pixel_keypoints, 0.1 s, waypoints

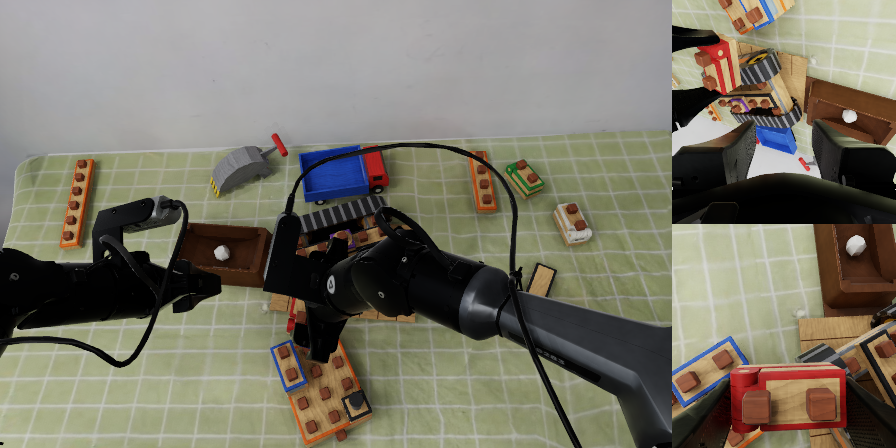R -39 107 626, -41 31 86, 17 -90 40, 63. L -168 74 589, 51 7 86, -86 15 49, 45. Camera 711, -5 -54 -84

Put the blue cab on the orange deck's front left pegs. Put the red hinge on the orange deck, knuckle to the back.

R501605514472695504469617503 L258607519323594519360607532
